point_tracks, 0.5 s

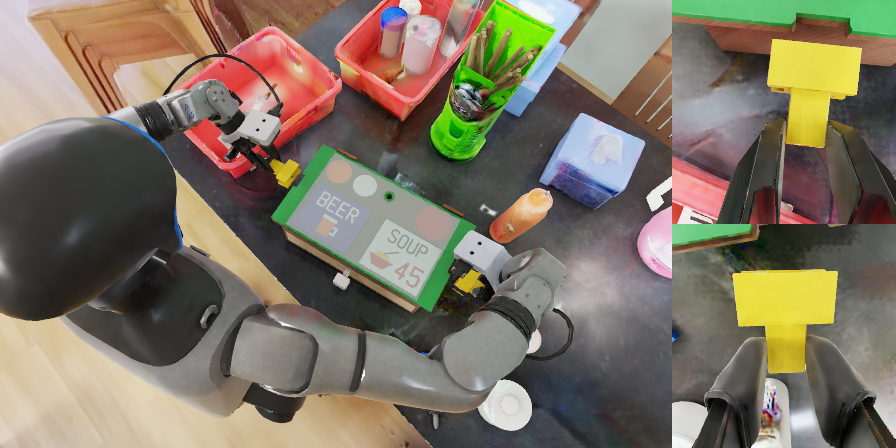R 244 109 723, -15 26 95, 66 -69 29, 20. L -118 -113 805, 54 56 63, -46 82 -33, 20. Camera 809, -1 -35 -94
0: (521.3, 279.3, 0.608)
1: (474.3, 297.7, 0.717)
2: (487.8, 280.2, 0.729)
10: (227.9, 117.7, 0.730)
11: (267.3, 171.9, 0.798)
12: (278.3, 155.2, 0.812)

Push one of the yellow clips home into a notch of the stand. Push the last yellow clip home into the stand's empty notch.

0: (518.7, 270.3, 0.612)
1: (474.8, 287.3, 0.722)
2: (481.8, 276.4, 0.730)
10: (231.9, 119.4, 0.723)
11: (272.4, 170.6, 0.796)
12: (279.2, 160.4, 0.804)
